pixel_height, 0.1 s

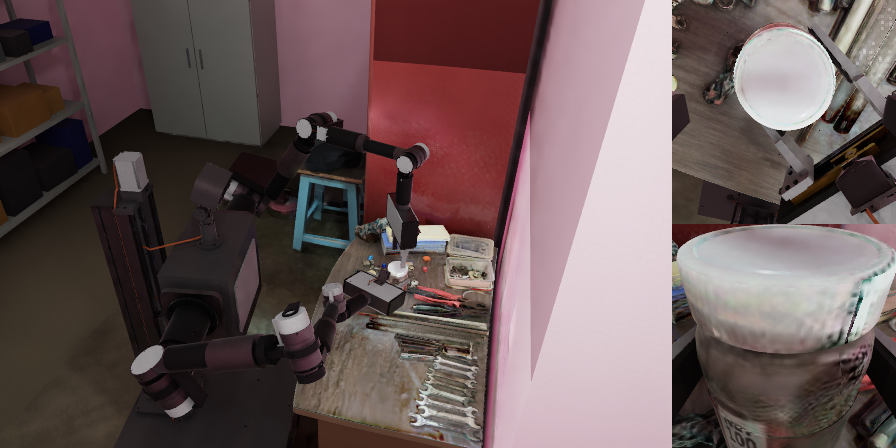R 176 1043 1249, 60 21 78, 79 0 -61, 59. L 178 961 1250, 0 100 0, 18 0 -98, 78. Base. Camera 1146, 0 56 83, 100 0 0

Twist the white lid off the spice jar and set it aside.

R396277103500500500459 L398255186500501500501 B500500500
